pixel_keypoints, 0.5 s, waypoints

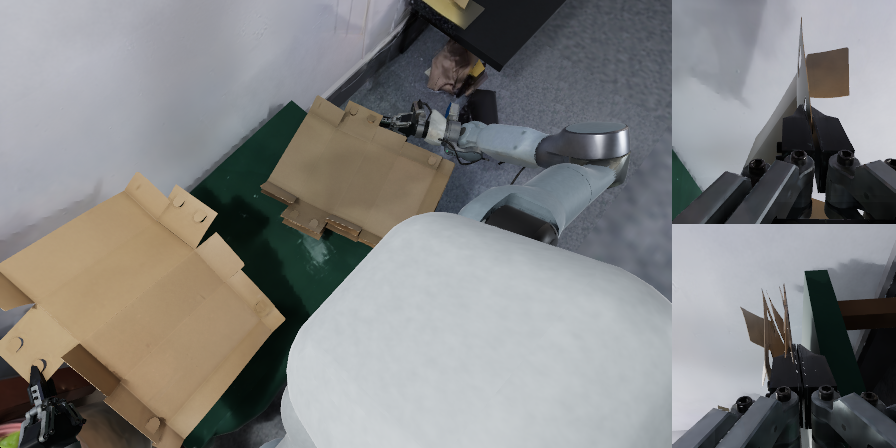R 105 -302 1002, -98 -20 8, 2 28 96, 2. L -472 229 545, -46 -85 24, 1 -28 -96, 2. Camera 1194, 0 -27 -96

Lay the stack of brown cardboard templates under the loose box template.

R577354494536340496536343487 L223830500198718504207715495
